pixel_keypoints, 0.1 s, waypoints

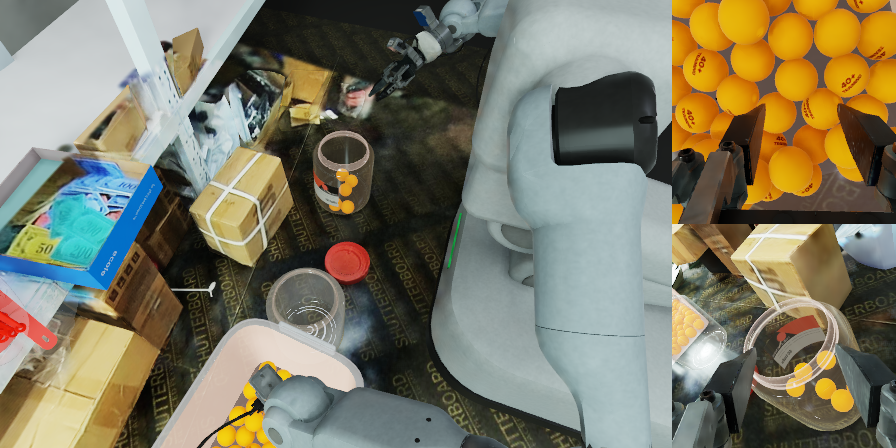R 107 -349 1112, -73 67 11, -31 -48 82, 54. L -99 410 840, -15 48 87, 69 -57 44, 47. Camera 1023, 0 -57 -82

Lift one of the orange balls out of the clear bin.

R572263499543314503535305497 L455792540463776536438817534
